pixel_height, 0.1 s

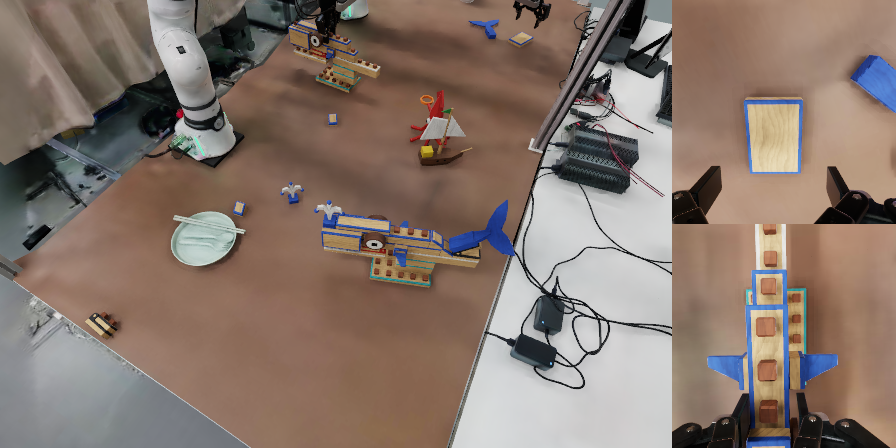R -32 729 1356, 1 100 0, -53 0 -85, 42. L 815 820 1623, 14 98 13, -63 -1 77, 88. Camera 901, -1 82 57, 100 1 0

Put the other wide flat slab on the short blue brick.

R330037172500500500501 L523031048499500499501
